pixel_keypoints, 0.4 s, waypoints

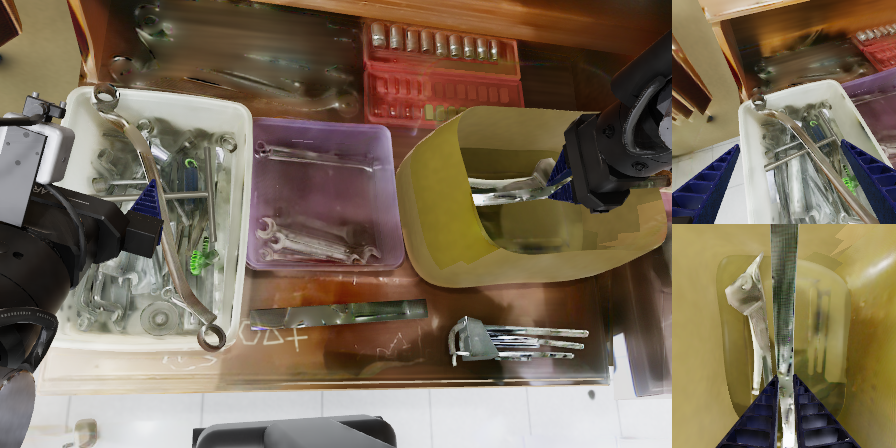R 308 -49 716, -5 25 97, 9 97 -24, 16. L -239 -54 511, 5 -60 80, 94 29 17, 103. Camera 717, 24 -26 -94

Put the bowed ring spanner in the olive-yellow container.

R733426586685458567688478573
